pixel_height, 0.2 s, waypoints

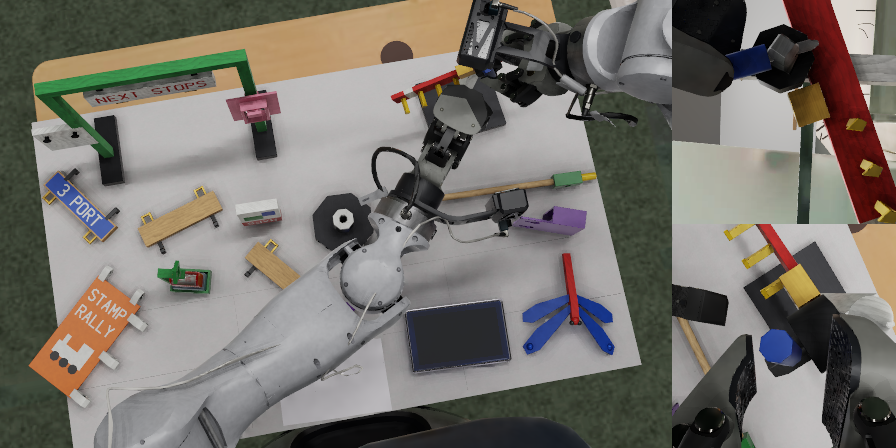R 187 949 351, -53 82 20, 27 -6 96, 30. L 161 982 317, 49 -4 87, 6 100 1, 115. Camera 1186, 0 99 17, 100 0 0

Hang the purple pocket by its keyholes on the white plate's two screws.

R495068241500500500501 L468105205500500500499
